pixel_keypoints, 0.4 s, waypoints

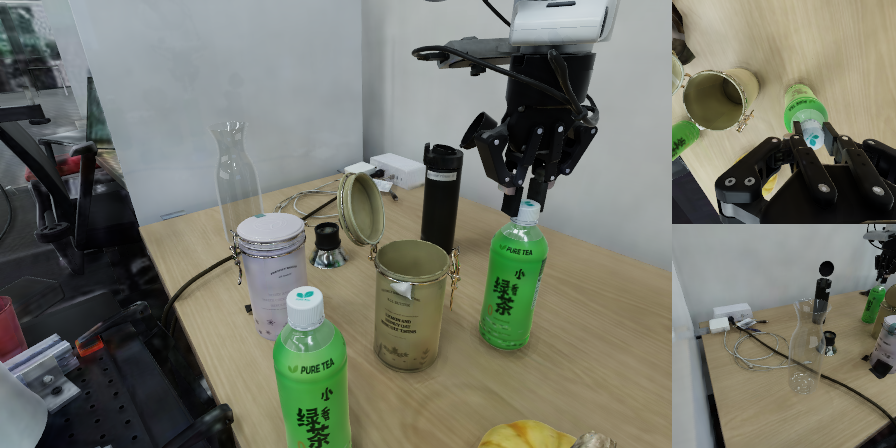R 222 -26 448, 4 89 45, 97 -14 20, 29. Camera 394, -5 -89 -44

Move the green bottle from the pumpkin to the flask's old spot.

R690272589666423584680420570
